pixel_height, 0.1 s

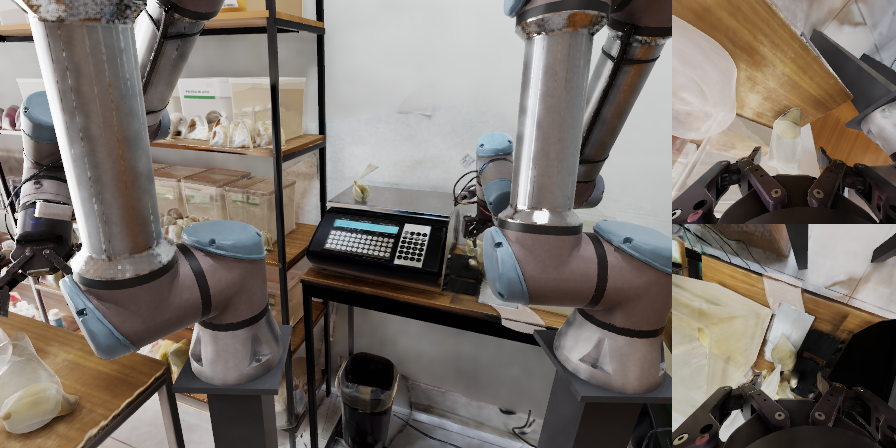R 418 437 977, 23 91 34, -97 23 7, 87. L -449 341 509, 22 67 -71, 96 -1 28, 87. Camera 578, 0 37 93, 100 0 0

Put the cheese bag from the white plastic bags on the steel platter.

R492248125500500500499 L037311237500500500501
